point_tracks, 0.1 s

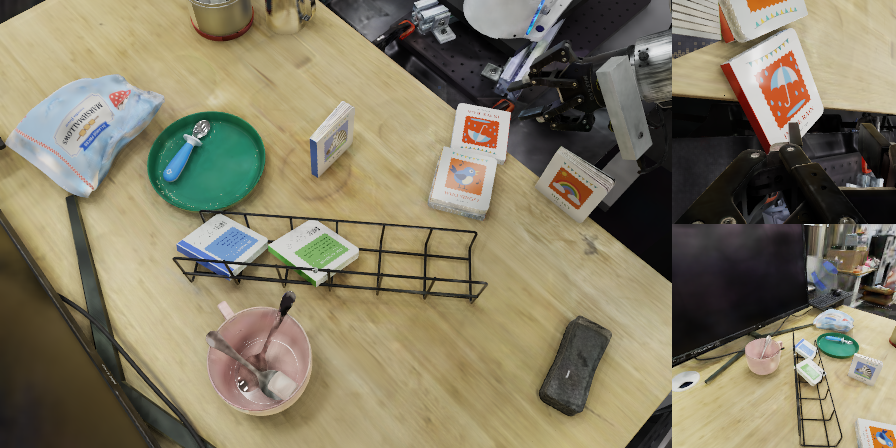R 288 -192 859, -73 7 68, -47 -78 -42, 45. Camera 757, 0 -45 -89
0: (602.9, 82.1, 0.777)
1: (527.9, 118.8, 0.873)
2: (514.3, 82.1, 0.845)

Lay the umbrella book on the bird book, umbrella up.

0: (611.4, 89.9, 0.803)
1: (534.4, 124.5, 0.892)
2: (522.3, 91.2, 0.857)
